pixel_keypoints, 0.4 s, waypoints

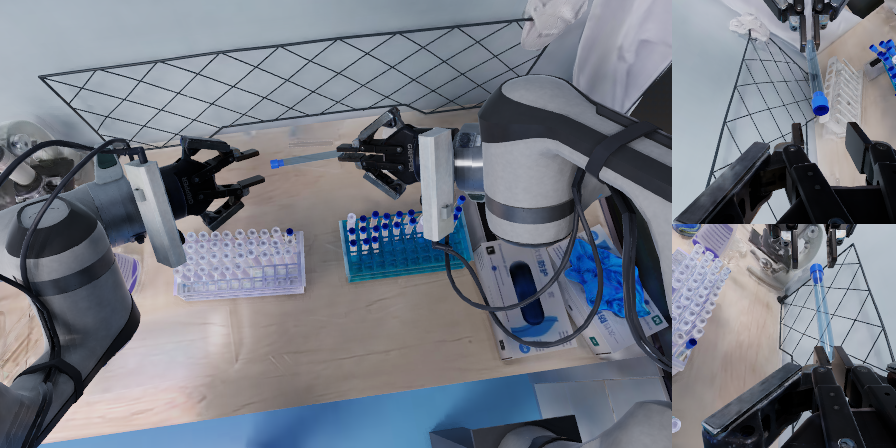R 16 -105 722, -88 -10 47, -13 -89 -44, 11. L -122 -84 719, 83 -34 44, 13 89 44, 38. Camera 979, 0 -33 -94

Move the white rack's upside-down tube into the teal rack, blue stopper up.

R589398500512403497510384503 L356449503438437499431386501
